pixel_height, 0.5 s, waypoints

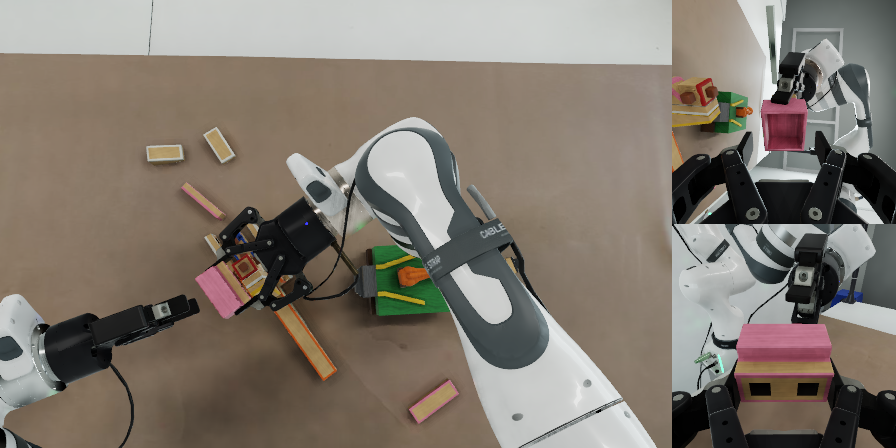R -137 597 -2, -79 14 -59, -60 -1 80, 64. L -182 585 -22, 92 13 37, 11 -99 8, 67. Camera 864, 2 99 15, 100 -2 0

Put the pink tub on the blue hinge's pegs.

R226290266500500500459 L219295274499498503501
